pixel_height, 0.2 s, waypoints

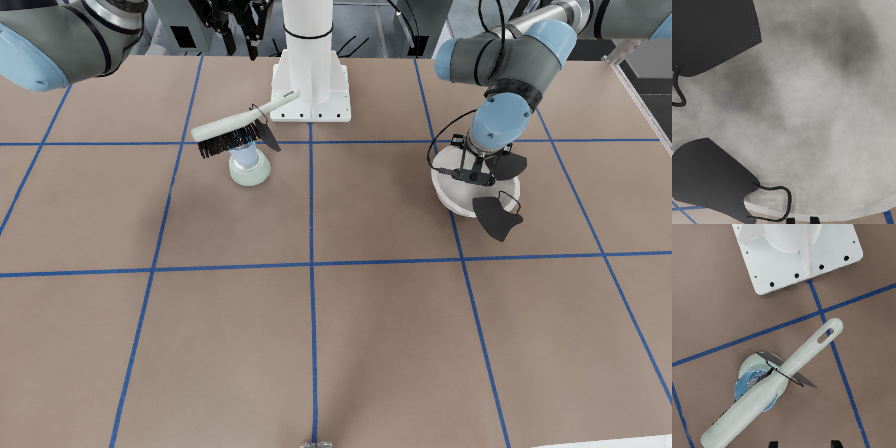R -150 331 486, 0 100 0, 96 0 -29, 39. L 395 569 480, 38 80 47, -90 21 37, 14. Camera 703, 4 91 41, 100 -5 0

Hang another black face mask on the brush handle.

R242049372500500500501 L478150113500504501501
